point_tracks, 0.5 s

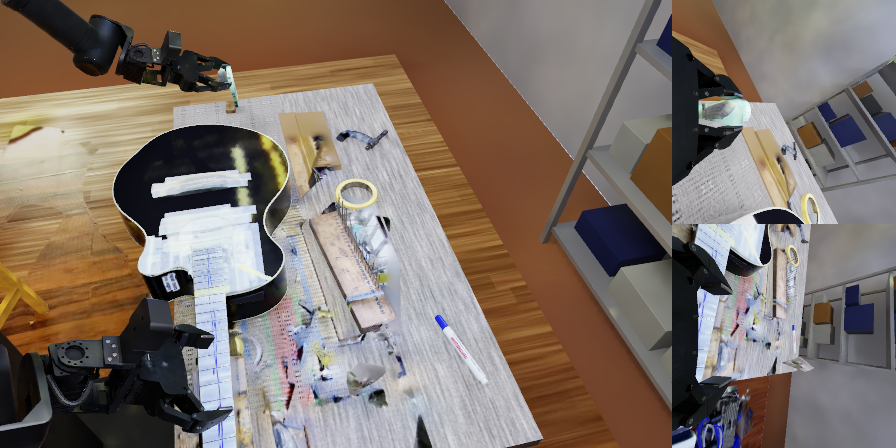R -152 215 727, 77 17 62, 36 69 -63, 107. L -281 -376 1305, 89 -1 46, 12 97 -22, 42. Camera 855, 0 -68 -74
0: (144.3, 376.8, 0.653)
1: (219.0, 338.7, 0.768)
2: (239.3, 417.4, 0.687)
10: (177.2, 70.1, 1.250)
11: (226.6, 87.4, 1.299)
12: (224.9, 65.4, 1.312)

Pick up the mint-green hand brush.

10: (168.2, 71.9, 1.250)
11: (217.4, 82.0, 1.303)
12: (216.9, 74.8, 1.308)
